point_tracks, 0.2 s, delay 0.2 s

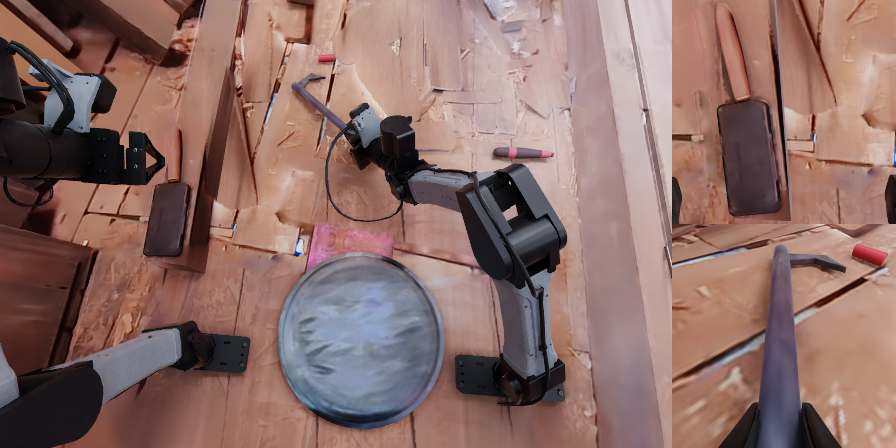R 37 -222 783, -56 -55 62, 76 -64 11, 20. L -314 -97 473, 7 -14 99, 100 8 -6, 98. Camera 714, -3 -33 -94
0: (382.7, 154.2, 0.709)
1: (345.0, 138.7, 0.781)
2: (357.2, 128.8, 0.785)
10: (46.5, 151.9, 0.354)
11: (163.0, 161.1, 0.469)
12: (87.0, 156.1, 0.476)

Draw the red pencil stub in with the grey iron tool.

0: (382.7, 155.7, 0.713)
1: (346.6, 139.9, 0.787)
2: (356.7, 131.7, 0.791)
10: (46.3, 151.9, 0.354)
11: (163.0, 161.1, 0.469)
12: (86.9, 156.0, 0.476)
